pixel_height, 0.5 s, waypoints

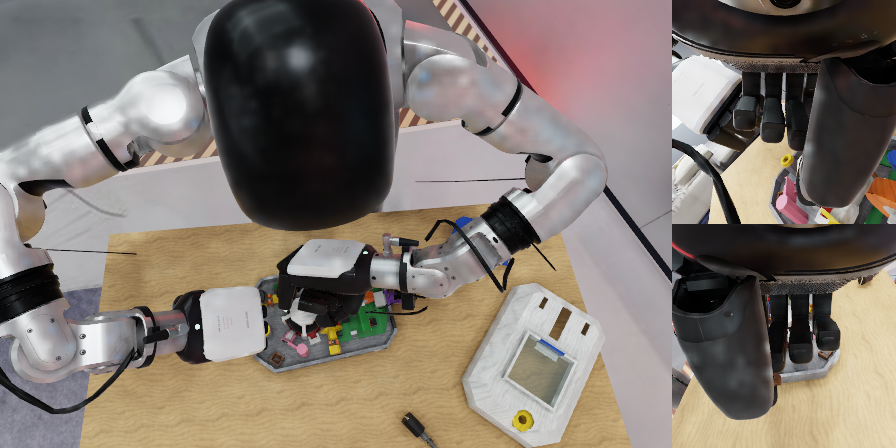R -168 629 132, -35 89 29, 92 28 26, 11, tips 5 99 210, -9 155 198, -14 78 131, -32 80 122, -51 87 115. L -52 637 133, -15 97 -21, 84 1 -54, 56, tips -54 -80 191, -71 -188 184, -50 -79 119, -66 -79 108, -83 -84 96. Camera 895, 0 92 40, 100 0 0

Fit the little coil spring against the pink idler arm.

R247344262496549500489t500500500m500500500r500500500 L304310238499499499508t500499500i500501500r500500500l500500500
